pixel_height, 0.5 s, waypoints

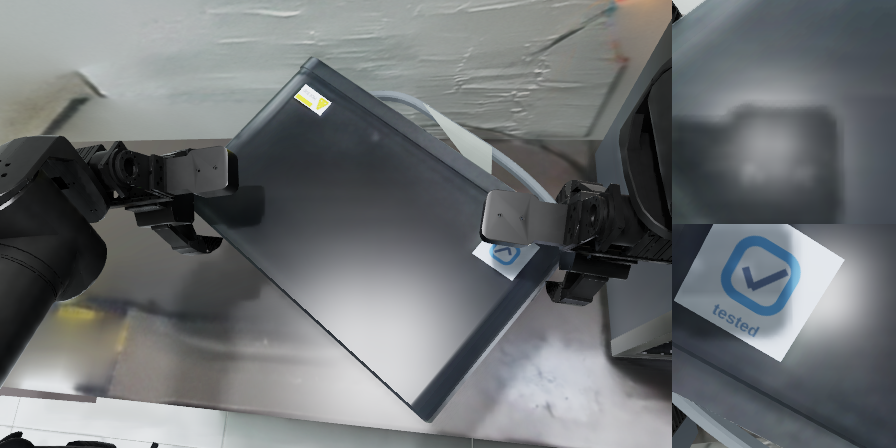R 155 679 205, -10 97 21, 19 -19 96, 86. L -295 684 290, 17 97 20, 3 19 -98, 86. Camera 883, -17 92 35, 98 18 0

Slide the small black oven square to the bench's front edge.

R544221219507496505496 L231227184495499495496
